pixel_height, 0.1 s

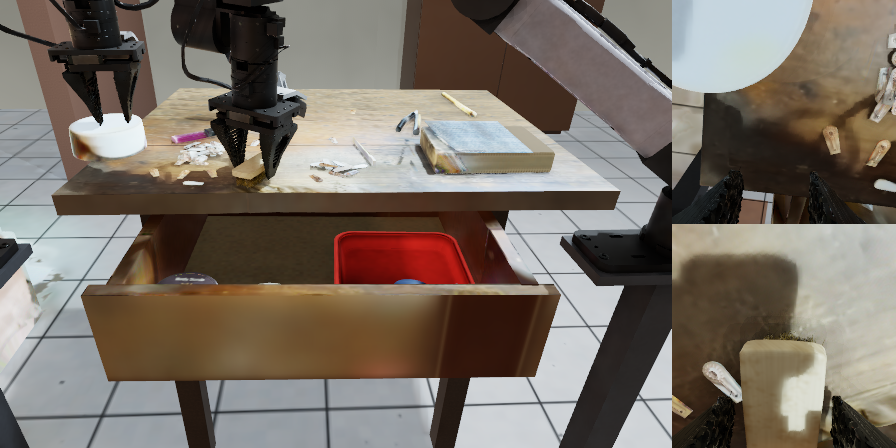R -107 257 606, -7 100 2, 91 7 -40, 50. L -299 197 633, 0 100 0, 99 0 17, 35. Camera 279, 1 50 87, 100 -2 0

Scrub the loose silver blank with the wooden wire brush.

R255164024501500500499 L113114082500500500499
